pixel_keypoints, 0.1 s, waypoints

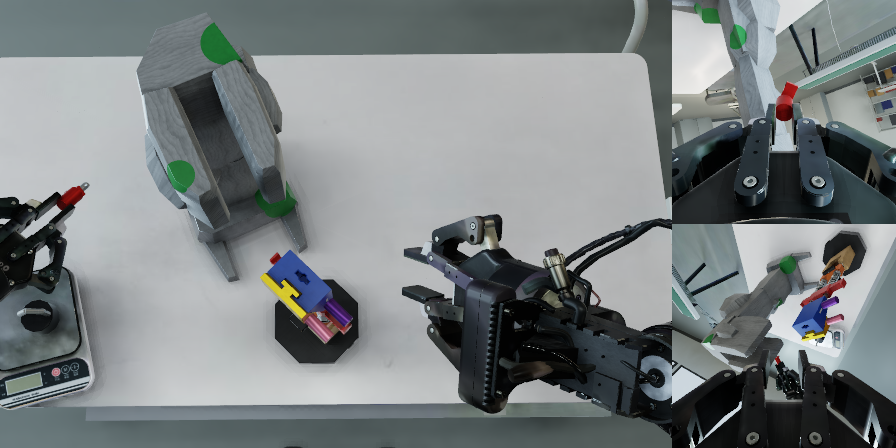R 76 45 685, -53 -17 83, -3 98 19, 33. L -327 -18 877, 43 -58 69, -75 -66 -8, 17. Camera 1183, 0 -28 -96

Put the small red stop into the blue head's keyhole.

R658617514569519510568607515 L145526385225402377238423380
